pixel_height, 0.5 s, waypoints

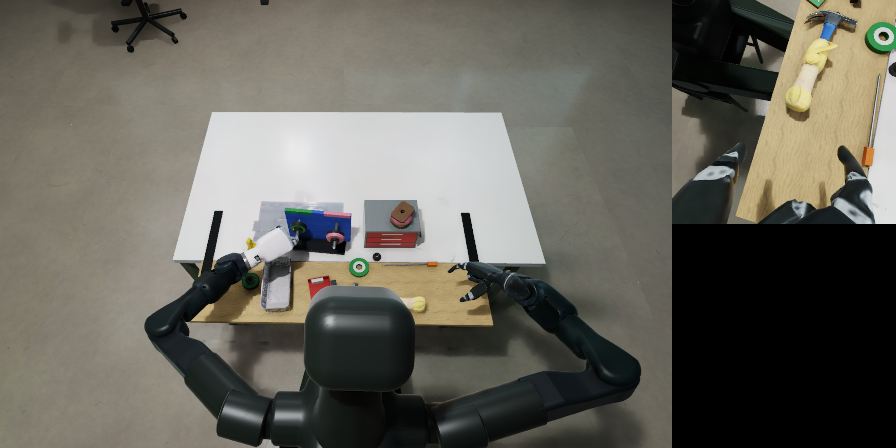R 339 1080 462, -47 87 -14, -25 2 97, 79, tips 8 75 177, 7 171 186, -5 90 119, -23 94 124, -42 95 121. L -171 1113 646, 12 60 79, 94 -34 11, 41, tips -14 106 165, -14 170 173, 1 110 113, 22 112 112, 38 116 113. Camera 1257, -1 85 53, 100 1 0

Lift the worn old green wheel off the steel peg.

R457287177500500500505t500501500i500500500l500500500 L294238131520512507506t500500500i500499500l500500500
